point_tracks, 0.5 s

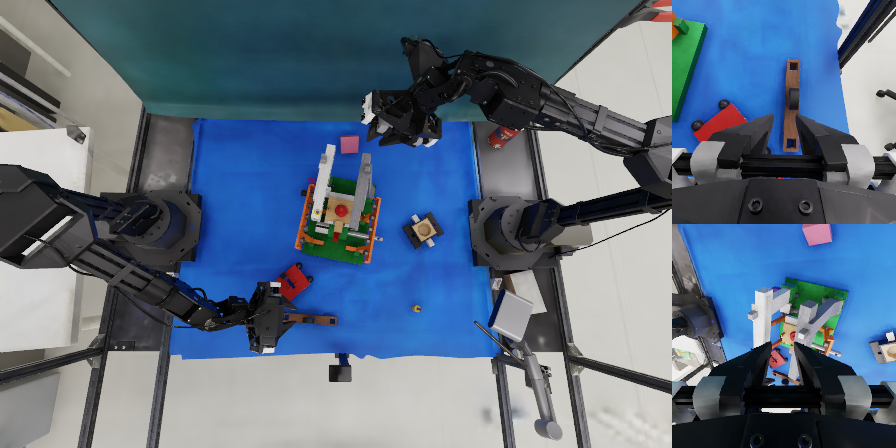R 81 -168 565, -45 17 88, 89 16 43, 25. L -105 224 695, 68 21 70, -5 97 -25, 24. Camera 801, 2 -21 -98
0: (419.7, 108.0, 0.460)
1: (367.3, 136.4, 0.556)
2: (385.9, 142.9, 0.575)
10: (249.1, 316.1, 0.611)
11: (292.3, 325.1, 0.690)
12: (293.8, 306.1, 0.701)

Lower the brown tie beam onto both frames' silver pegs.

0: (419.6, 108.0, 0.460)
1: (367.2, 136.4, 0.556)
2: (385.9, 143.0, 0.575)
10: (252.1, 322.6, 0.613)
11: (294.9, 330.4, 0.691)
12: (296.8, 311.4, 0.701)
